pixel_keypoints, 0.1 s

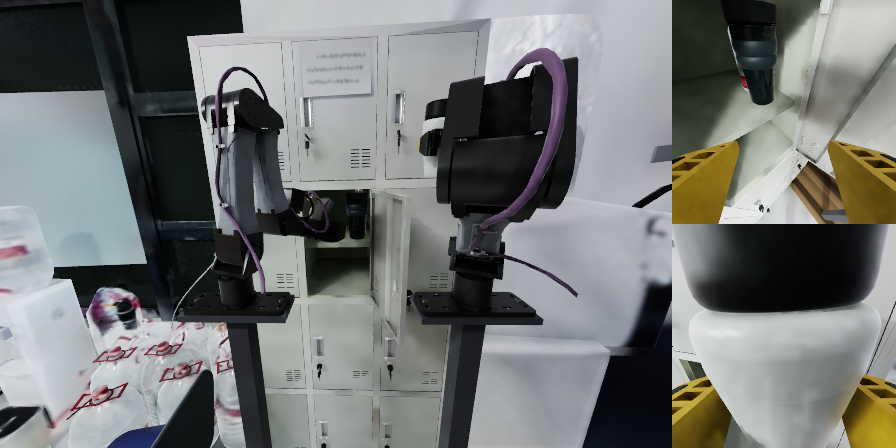R 285 -220 612, -19 -30 94, 98 -7 18, 83. L -9 21 734, 69 10 72, 71 10 -69, 85. Camera 274, -3 -97 -23

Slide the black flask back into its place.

R646381510599385521631385502 L476507534510505560488501531
